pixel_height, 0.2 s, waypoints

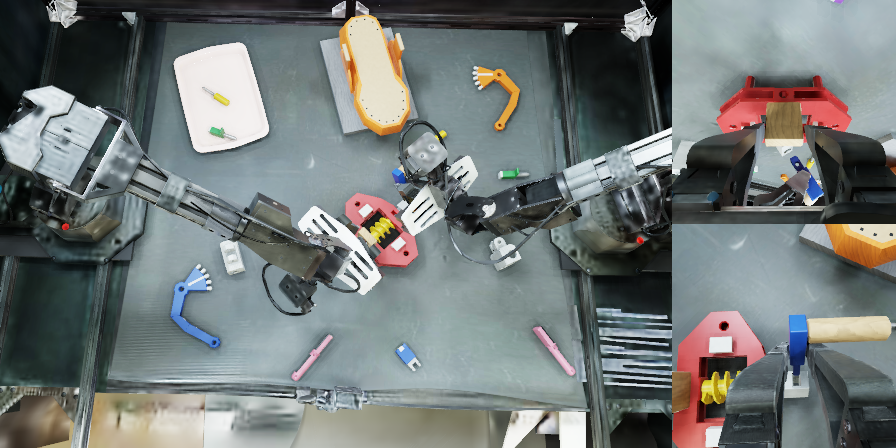R 123 852 320, -48 71 51, 74 1 68, 11. L 54 857 221, 34 88 32, -68 0 74, 34. Camera 937, 1 96 28, 100 -1 0

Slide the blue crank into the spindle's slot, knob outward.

R404186082500500500489 L363240077500500500466
